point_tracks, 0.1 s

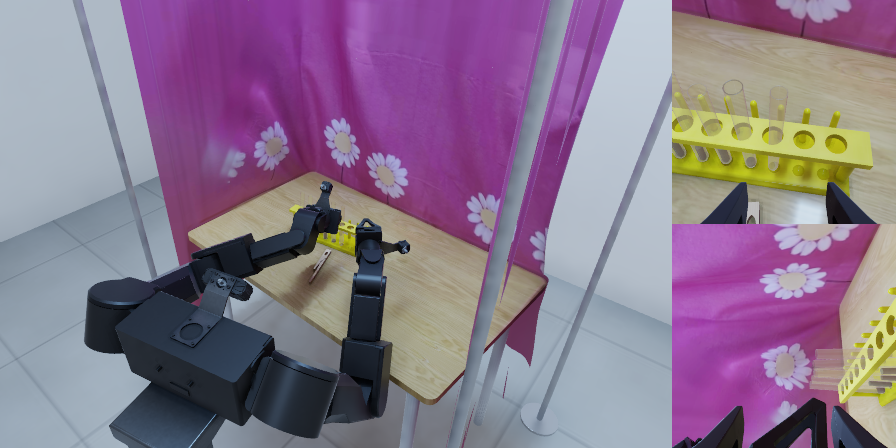R 83 12 1324, -3 -57 82, 0 82 57, 44. L -9 -19 1417, 37 -7 93, 91 22 -35, 39. Base. Camera 958, 0 -83 -56
0: (370.1, 255.5, 1.226)
1: (366.5, 218.6, 1.306)
2: (365.8, 237.5, 1.342)
10: (316.3, 220.1, 1.306)
11: (342.2, 219.6, 1.407)
12: (324.0, 215.3, 1.427)
base: (0.000, 0.000, 0.000)

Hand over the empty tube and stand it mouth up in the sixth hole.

0: (370.0, 255.4, 1.226)
1: (366.5, 218.5, 1.306)
2: (365.8, 237.6, 1.343)
10: (315.1, 220.2, 1.303)
11: (341.7, 220.0, 1.402)
12: (323.0, 215.5, 1.424)
base: (0.000, 0.000, 0.001)
